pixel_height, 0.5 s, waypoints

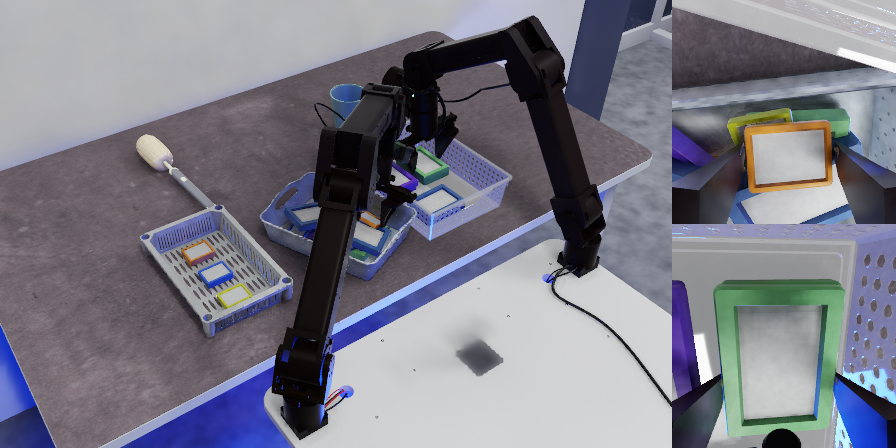R 193 923 1325, 10 99 6, 81 -12 57, 69. L 66 912 1122, -8 99 -12, 79 -1 -61, 59. Camera 955, 0 64 77, 100 0 0

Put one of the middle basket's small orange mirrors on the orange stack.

R420157061499494501508 L363200086503496500489
